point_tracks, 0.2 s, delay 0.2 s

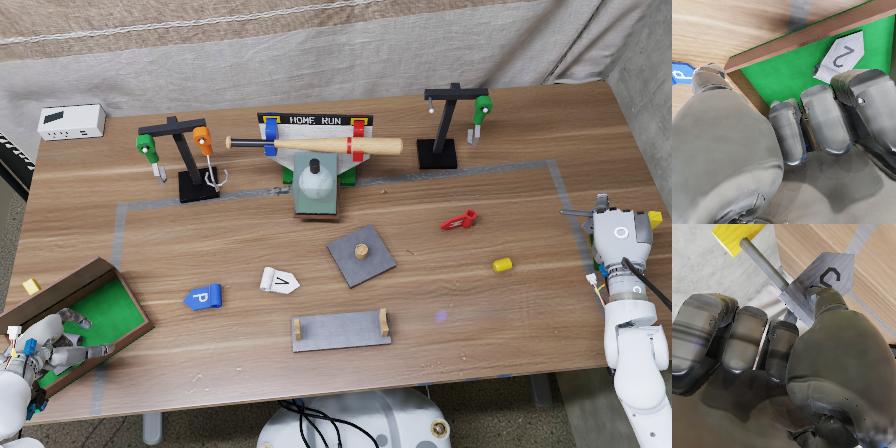R 522 -15 1007, 44 -23 87, -11 95 31, 19, tips -47 -146 237, -45 -174 238, -21 -138 141, 0 -139 138, 20 -145 131. L -435 210 932, 36 36 86, -76 -42 49, 65, tips -59 123 237, -58 200 237, -21 140 139, 0 142 135, 20 148 127. Camera 1030, 0 -47 -88
0: (604.5, 231.6, 0.902)
1: (606.2, 206.9, 1.001)
2: (600.8, 226.0, 1.013)
3: (-0.047, -0.146, 0.237)
4: (-0.045, -0.174, 0.238)
5: (-0.021, -0.138, 0.141)
6: (0.000, -0.139, 0.138)
7: (0.020, -0.145, 0.131)
10: (38.6, 327.4, 0.829)
11: (83.0, 328.0, 0.953)
12: (108.1, 352.9, 0.911)
13: (-0.059, 0.123, 0.237)
14: (-0.058, 0.200, 0.237)
15: (-0.021, 0.140, 0.139)
16: (0.000, 0.142, 0.135)
17: (0.020, 0.148, 0.127)

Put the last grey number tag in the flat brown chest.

0: (561.4, 227.7, 0.906)
1: (565.3, 208.0, 1.008)
2: (562.8, 217.7, 1.014)
10: (78.1, 305.1, 0.832)
11: (142.7, 305.4, 0.942)
12: (147.7, 342.4, 0.879)
13: (-0.059, 0.124, 0.237)
